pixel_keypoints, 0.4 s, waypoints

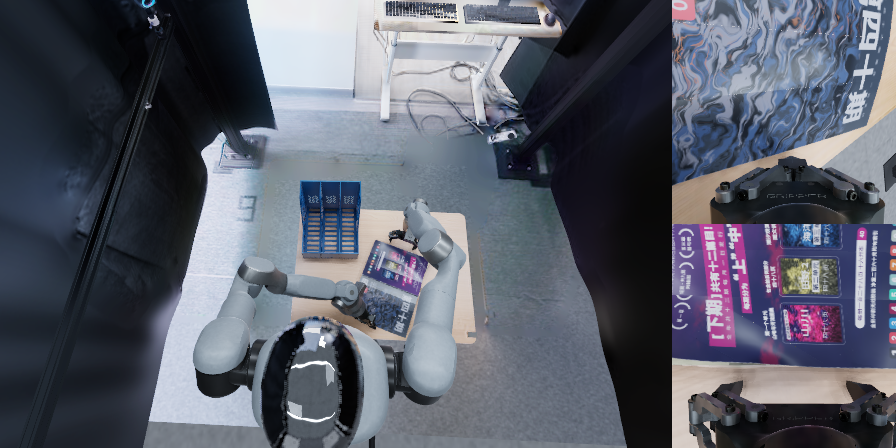R 305 105 1517, -5 48 87, -93 -33 13, 102. L 166 443 1380, 46 63 62, 77 7 -64, 0. Camera 1456, 0 -35 -94

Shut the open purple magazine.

R571516498577541498551527498
